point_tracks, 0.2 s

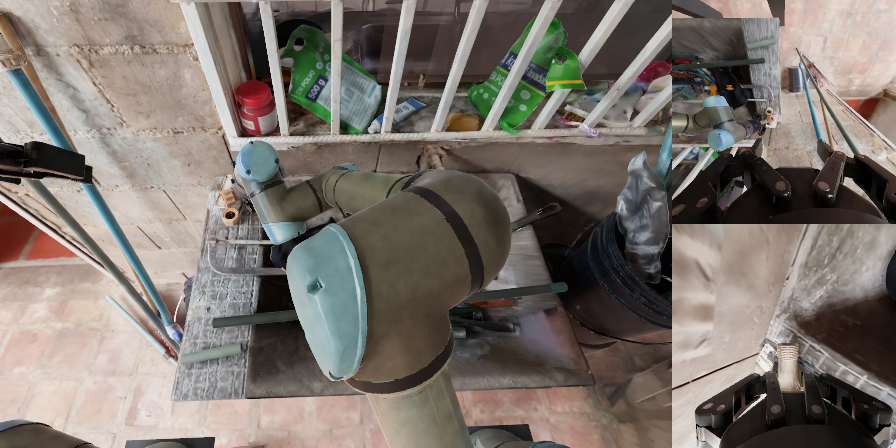R -248 -85 904, -34 10 93, 38 92 4, 32. L -367 -62 437, -2 6 100, -100 1 -2, 86. Camera 757, 1 -53 -85
0: (248.2, 182.7, 0.792)
1: (240.1, 183.3, 0.903)
2: (247.7, 201.3, 0.905)
10: (-50.0, 149.7, 0.317)
11: (12.8, 176.5, 0.436)
12: (95.7, 175.6, 0.438)

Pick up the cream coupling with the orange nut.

0: (248.9, 181.6, 0.779)
1: (243.0, 188.0, 0.891)
2: (245.9, 195.1, 0.892)
10: (-14.8, 149.2, 0.343)
11: (45.5, 177.2, 0.462)
12: (104.2, 177.8, 0.463)
